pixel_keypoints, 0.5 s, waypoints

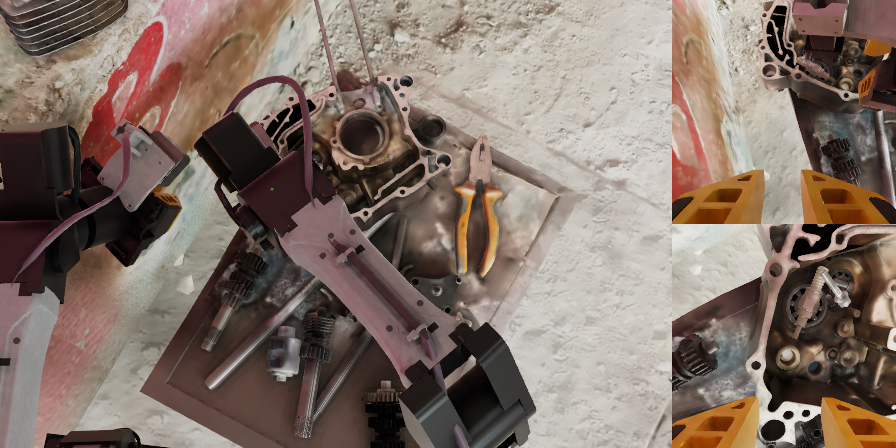R -54 -22 988, 2 -3 100, 81 -58 -4, 31. L -192 -32 909, 46 -23 86, 71 67 -19, 17. Camera 1083, 0 -28 -96

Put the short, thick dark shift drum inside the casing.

R435500493431515494471482493 L221495468311469476281436476
